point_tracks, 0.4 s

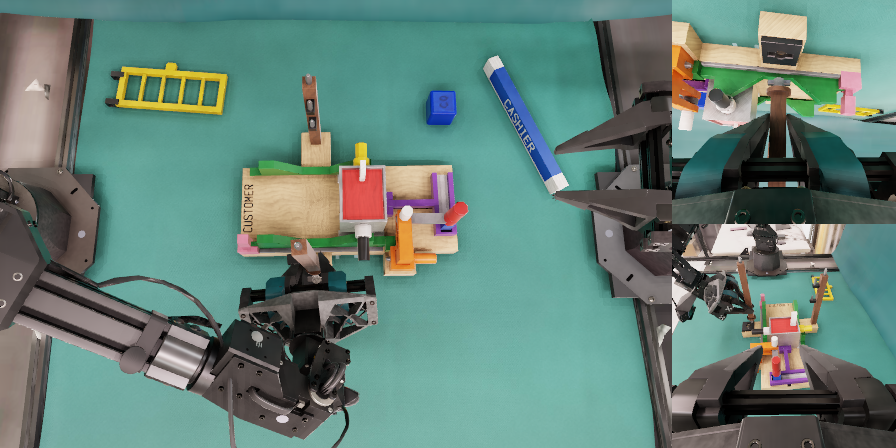R 228 -51 445, -93 0 38, 8 -98 20, 36. L -31 50 578, -2 -54 84, -99 10 4, 16. Camera 673, 0 -22 -98
0: (720.4, 165.4, 0.400)
1: (568.7, 199.0, 0.440)
2: (567.3, 145.1, 0.451)
10: (309.4, 332.9, 0.477)
11: (297.9, 264.7, 0.578)
12: (325.7, 261.8, 0.577)

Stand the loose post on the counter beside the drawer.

0: (720.2, 165.7, 0.400)
1: (568.6, 199.6, 0.440)
2: (567.3, 144.8, 0.452)
10: (310.1, 350.1, 0.482)
11: (306.0, 278.4, 0.584)
12: (321.6, 278.2, 0.584)
